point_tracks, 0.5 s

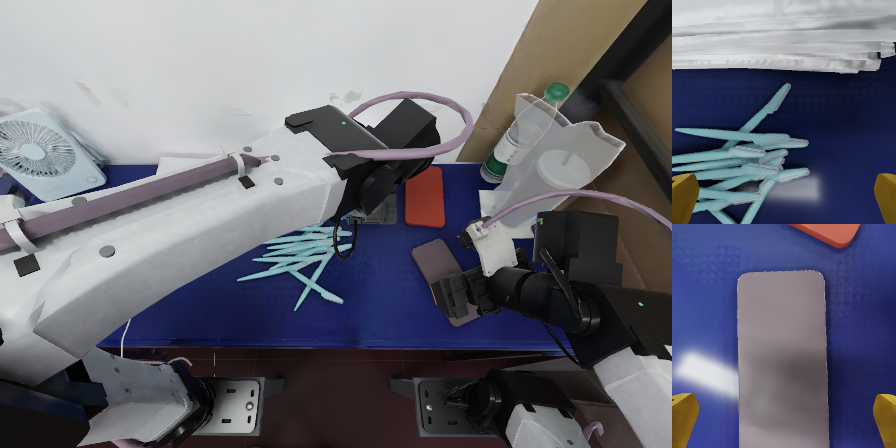R 223 90 482, -18 2 98, 93 -32 17, 94. L 14 -35 473, -6 0 100, 100 2 6, 93. Camera 540, 0 -46 -89
0: (525.6, 292.1, 0.364)
1: (437.7, 288.6, 0.472)
2: (494.5, 265.2, 0.491)
10: (352.4, 196.1, 0.353)
11: (377.7, 204.0, 0.476)
12: (310.3, 202.6, 0.469)

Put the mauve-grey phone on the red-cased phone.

0: (525.0, 290.4, 0.363)
1: (437.1, 286.8, 0.472)
2: (494.1, 262.8, 0.491)
10: (290.0, 198.9, 0.303)
11: (339.8, 210.2, 0.424)
12: (263.6, 208.7, 0.422)
